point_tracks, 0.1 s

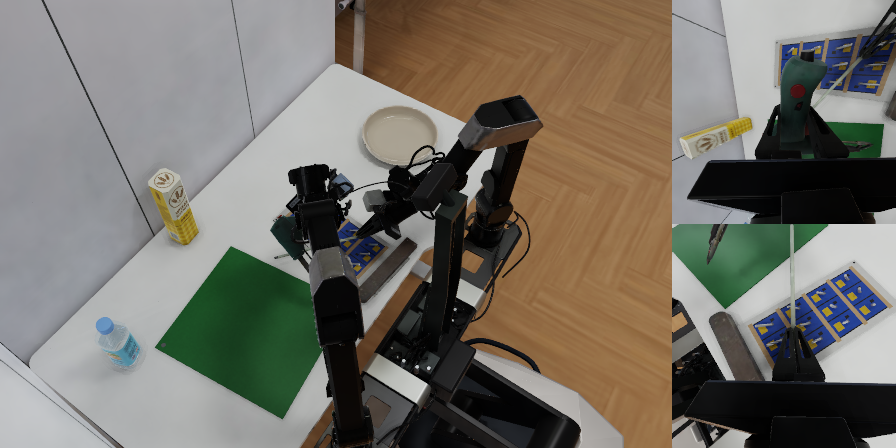R 61 23 1402, -77 53 36, -29 -79 54, 6. L -57 -20 1295, -11 -4 99, 72 69 11, 34. Camera 1237, 0 -56 -83
0: (402.9, 206.2, 1.359)
1: (363.5, 237.9, 1.395)
2: (360.1, 229.2, 1.409)
10: (314.0, 216.0, 1.176)
11: (318.6, 223.1, 1.298)
12: (300.9, 206.2, 1.293)

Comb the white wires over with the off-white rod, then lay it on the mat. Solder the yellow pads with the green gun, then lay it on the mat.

0: (395.2, 216.7, 1.341)
1: (353.6, 244.1, 1.384)
2: (351.8, 237.0, 1.395)
10: (299.7, 220.3, 1.180)
11: (298.9, 226.8, 1.300)
12: (291.8, 221.1, 1.298)
